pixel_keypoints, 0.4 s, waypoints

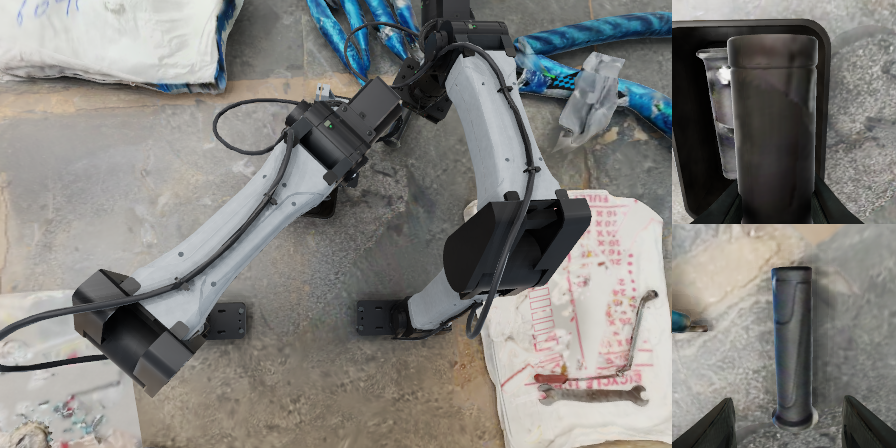R 143 -229 649, -4 -8 100, 90 43 7, 52. L -22 -101 587, -8 -11 99, 99 14 10, 27. Camera 714, 11 -6 -99

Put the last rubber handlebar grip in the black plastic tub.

R586306591552315573586342575 L492416576499422559479418563
